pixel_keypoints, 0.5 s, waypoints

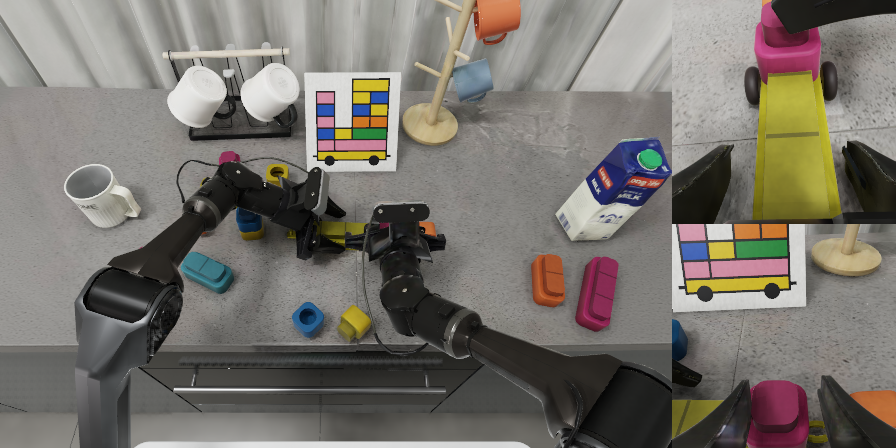R 95 -5 737, 2 -52 86, 100 3 0, 44. L 4 13 792, 80 33 50, -5 87 -50, 63. Camera 697, 1 -55 -84

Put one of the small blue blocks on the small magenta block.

R607514473568445463616451471 L434462452492528457492463462
